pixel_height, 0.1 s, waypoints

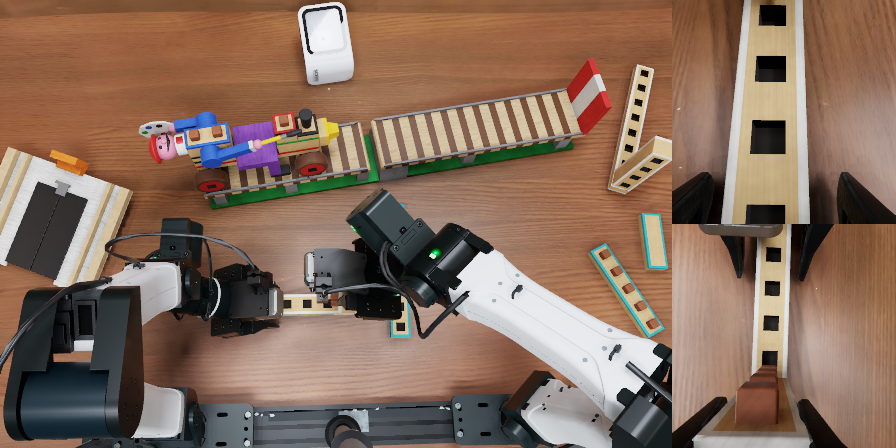R 20 786 159, -49 87 -1, -2 0 100, 31. L -97 894 155, 71 71 1, 2 -1 -100, 57. Camera 910, 1 95 31, 100 -1 0

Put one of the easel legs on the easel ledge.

R344290125501499501469 L257305038501499500501
